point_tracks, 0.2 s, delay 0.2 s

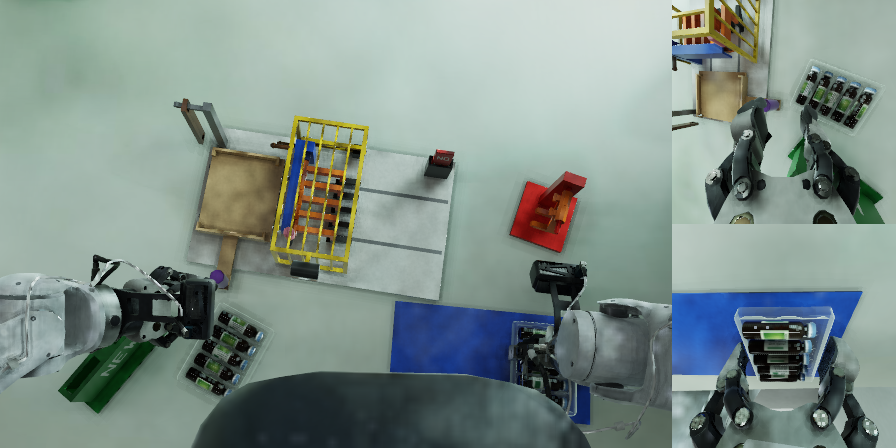R 302 191 998, 0 20 98, 100 10 -2, 94. L -182 107 937, 62 -1 78, -3 100 3, 39. Camera 1028, 0 -24 -97
0: (573.2, 354.7, 0.881)
1: (505.6, 352.4, 0.999)
2: (584.5, 360.2, 0.997)
10: (125.6, 312.4, 0.843)
11: (201.4, 324.7, 0.938)
12: (202.4, 281.1, 0.936)

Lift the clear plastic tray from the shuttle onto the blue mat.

0: (574.2, 353.9, 0.881)
1: (512.3, 351.9, 1.000)
2: (580.0, 358.7, 0.998)
10: (145.1, 306.5, 0.830)
11: (192.6, 334.5, 0.937)
12: (222.2, 305.2, 0.927)
